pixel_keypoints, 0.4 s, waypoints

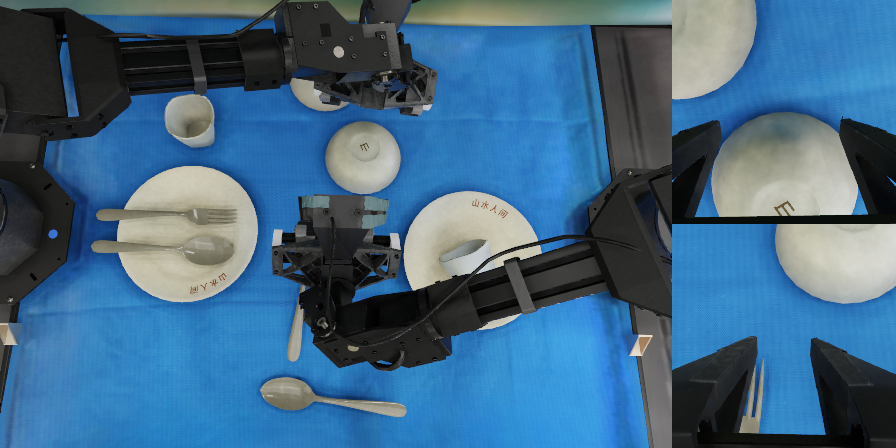R -5 -7 618, -2 -58 82, 100 3 4, 29. L 50 -185 662, 3 -8 100, 99 14 -2, 66. Camera 678, 2 -24 -97

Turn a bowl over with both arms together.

R509576516494484512533491509 L539279500566315500503304500
